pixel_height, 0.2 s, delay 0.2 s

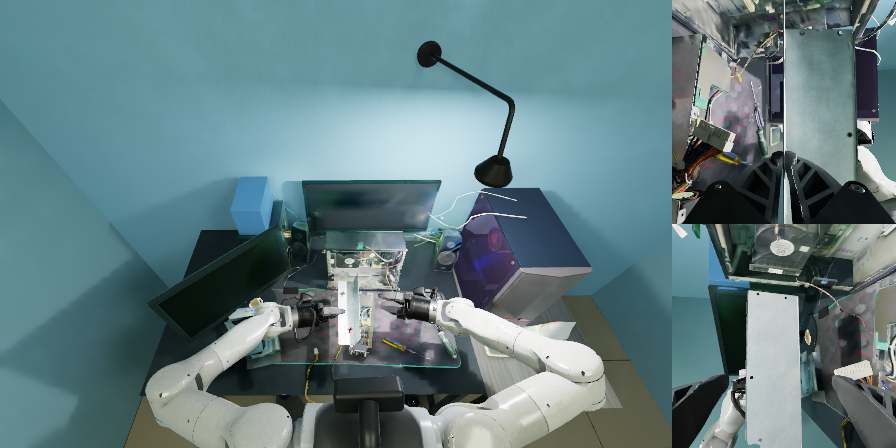R 151 949 455, -93 18 31, 19 98 -1, 82. L 12 987 437, 96 20 22, 20 -98 -1, 1. Camera 1165, -1 76 65, 100 1 0

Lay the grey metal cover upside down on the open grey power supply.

R382302216501500508499 L344313181499501491499
